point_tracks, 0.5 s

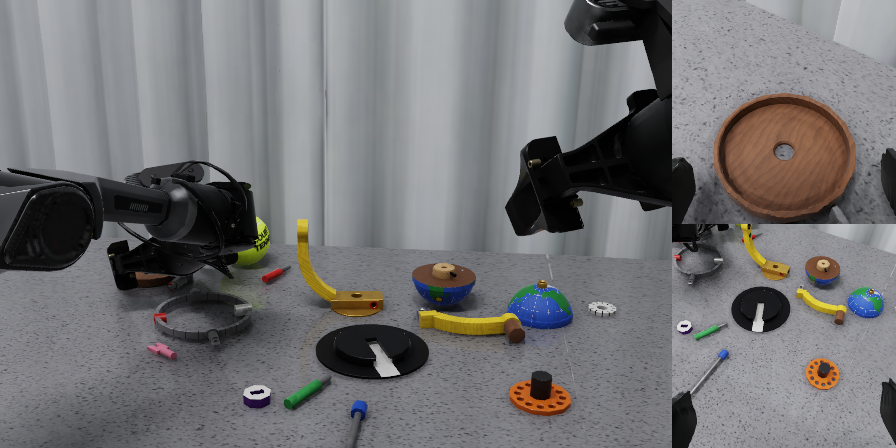R 167 -16 532, -27 32 91, 93 -17 34, 100. L -216 48 997, -49 24 84, 82 -19 53, 100. Camera 391, 0 -95 -32
0: (719.1, 119.0, 0.423)
1: (512.7, 214.7, 0.511)
2: (662.6, 185.8, 0.552)
10: (193.2, 241.0, 0.896)
11: (204.3, 252.4, 1.029)
12: (112.6, 273.7, 0.965)

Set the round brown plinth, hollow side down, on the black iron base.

0: (718.8, 119.2, 0.423)
1: (512.6, 215.1, 0.511)
2: (662.5, 185.9, 0.552)
10: (187.0, 246.1, 0.914)
11: (197.6, 256.8, 1.047)
12: (107.5, 278.0, 0.982)
